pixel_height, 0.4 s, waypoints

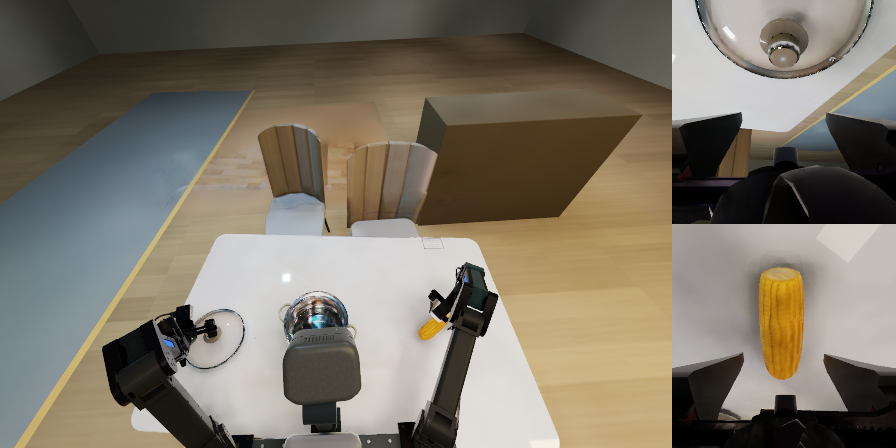R 379 1013 442, -33 92 -23, 56 -1 -83, 85. L -521 919 380, -16 75 64, -97 1 -26, 84. Camera 1088, -2 72 69, 100 3 0

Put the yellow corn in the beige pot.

R440319075500500500499 L198327173500500500501
